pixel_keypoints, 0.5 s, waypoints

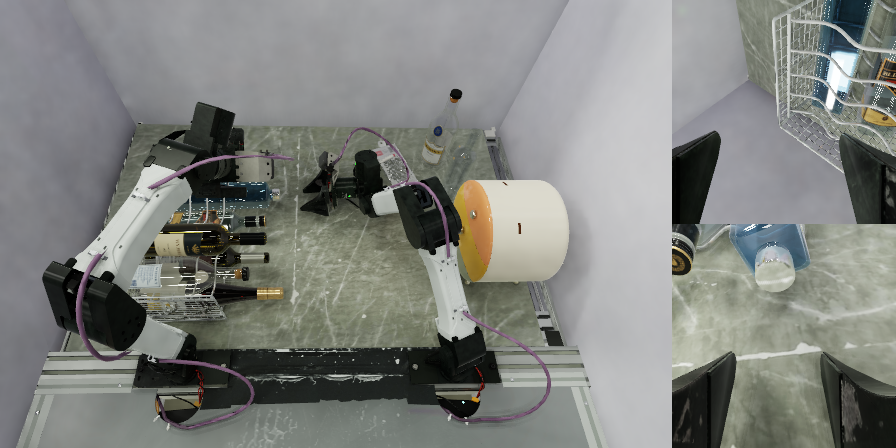R -85 -71 1096, -100 3 7, 2 -79 61, 59. L -273 -132 858, -6 -17 98, 0 99 17, 86. Camera 931, 4 -52 -85

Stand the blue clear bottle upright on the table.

R504453496461476488460438486 L359410500376448501374370500
